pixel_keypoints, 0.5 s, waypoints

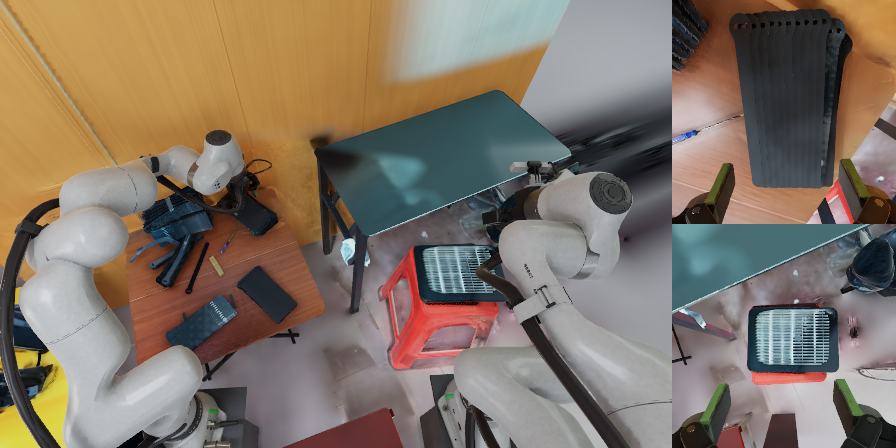R 415 -8 913, -4 12 99, 100 -3 4, 91. L -321 -69 1306, 0 49 87, 61 -69 39, 91. Camera 1140, -1 -57 -82

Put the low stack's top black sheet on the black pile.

L402442506420456506397487504
